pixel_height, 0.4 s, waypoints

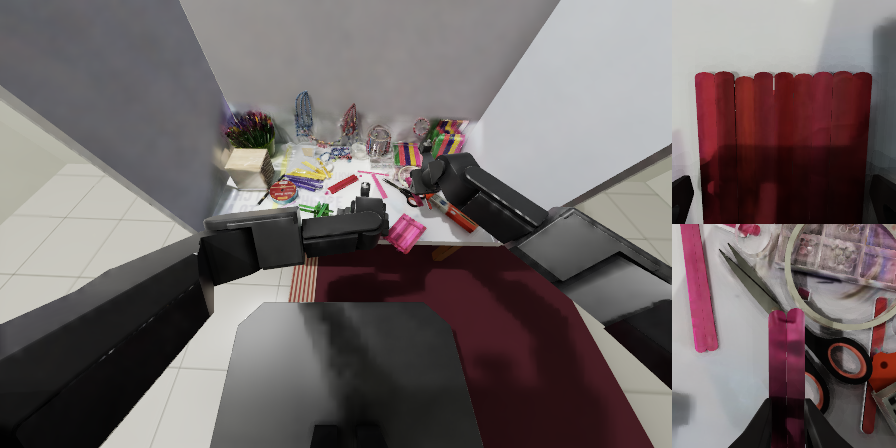R 251 453 396, -7 90 42, 99 0 16, 17. L 76 510 288, 3 96 28, 99 0 -10, 99. Base. Camera 528, 0 86 51, 100 0 0

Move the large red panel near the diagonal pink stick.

R415188076500500500495 L360228017499501500501 B500500500
